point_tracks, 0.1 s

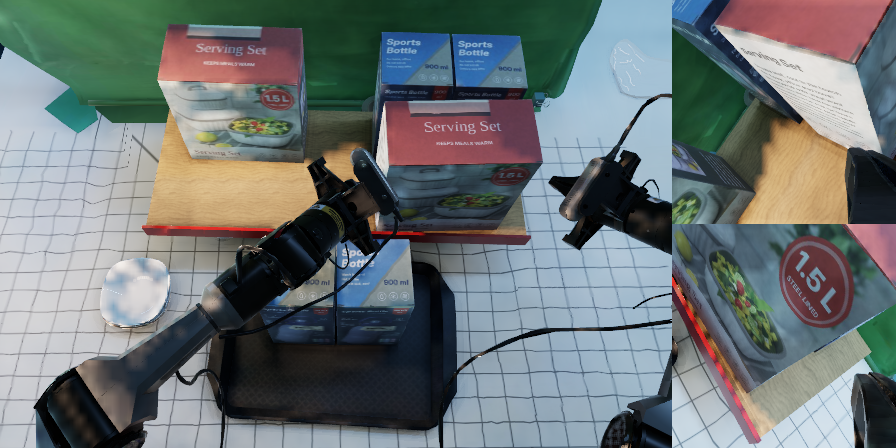R 327 -58 773, -44 -37 82, 53 -84 -10, 0. L 40 -48 773, 41 -38 83, 55 83 11, 0. Camera 964, 0 -44 -90
0: (634.6, 213.7, 0.675)
1: (556.7, 190.2, 0.774)
2: (564.6, 178.6, 0.772)
10: (329.1, 221.8, 0.674)
11: (367.2, 196.6, 0.774)
12: (359.7, 185.1, 0.772)

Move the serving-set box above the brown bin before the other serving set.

0: (624.3, 194.8, 0.694)
1: (549.6, 174.3, 0.793)
2: (557.3, 162.9, 0.791)
10: (330.5, 202.1, 0.692)
11: (367.4, 180.0, 0.793)
12: (360.1, 168.8, 0.791)
